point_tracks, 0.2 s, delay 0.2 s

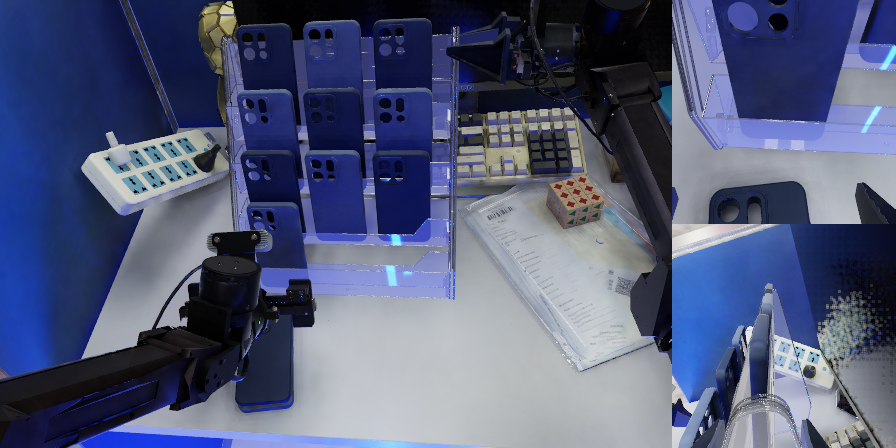R 151 -222 796, -99 -6 16, 17 -52 84, 41. L -99 89 848, 14 -22 97, 99 -5 -15, 87. Camera 766, -12 -66 -74
0: (556.0, 49.0, 0.777)
1: (456.4, 54.4, 0.771)
2: (456.8, 40.5, 0.822)
10: (236.4, 324.5, 0.732)
11: (301.6, 289.3, 0.840)
12: (223.8, 292.0, 0.856)

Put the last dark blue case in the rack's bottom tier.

0: (556.0, 49.2, 0.777)
1: (456.4, 52.5, 0.777)
2: (456.8, 42.1, 0.815)
10: (233.0, 319.6, 0.723)
11: (299.9, 308.2, 0.834)
12: (221.0, 313.4, 0.849)
